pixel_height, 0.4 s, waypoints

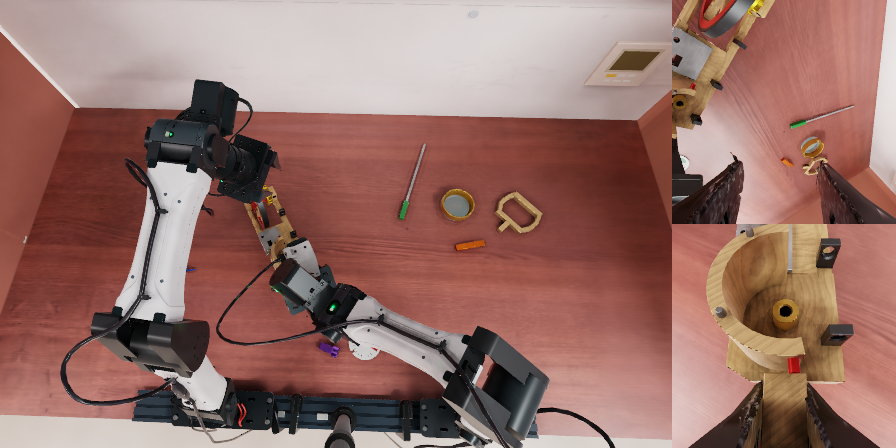R -82 830 216, -33 80 50, 89 10 44, 20. L -126 649 356, 35 89 28, 35 -40 85, 43. Camera 934, -1 93 38, 100 1 0

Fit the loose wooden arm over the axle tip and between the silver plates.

R307266154500482499480 L262180277499497509501
